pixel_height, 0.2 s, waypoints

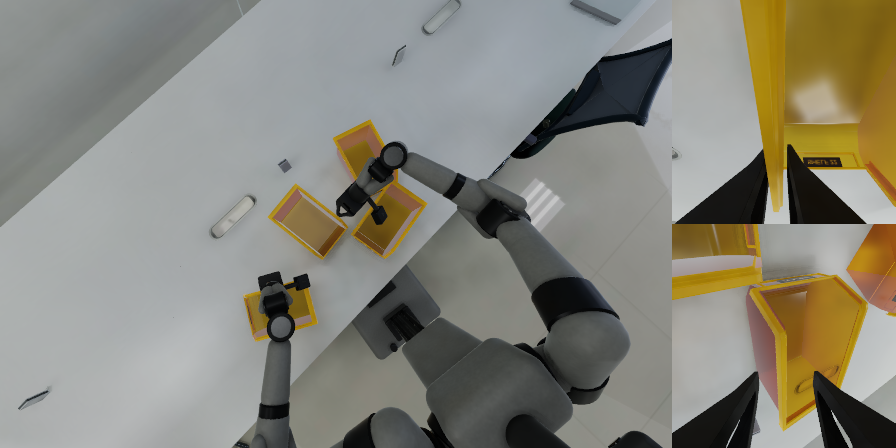R 24 795 137, -43 84 -34, -53 -53 -66, 44. L -205 844 -115, -24 97 -7, 27 0 -96, 13. Camera 965, 0 99 11, 100 0 0

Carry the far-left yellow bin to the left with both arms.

R343210170500500500501 L276294137500483501487
